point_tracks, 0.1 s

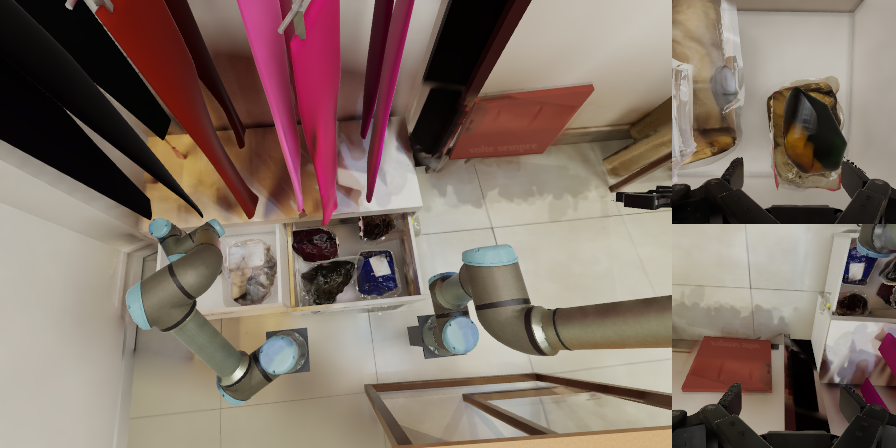R 660 -67 721, -4 -17 98, -99 14 -2, 88. L -643 112 1495, 0 32 95, -100 9 -3, 87. Camera 1764, 0 -32 -95
0: (698.7, 198.9, 0.603)
1: (660.6, 190.3, 0.722)
2: (613.0, 196.9, 0.720)
10: (183.0, 241.5, 1.382)
11: (182.8, 249.7, 1.494)
12: (206.6, 247.6, 1.497)

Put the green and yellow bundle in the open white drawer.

10: (175.9, 246.3, 1.403)
11: (176.2, 254.1, 1.515)
12: (199.7, 251.9, 1.518)
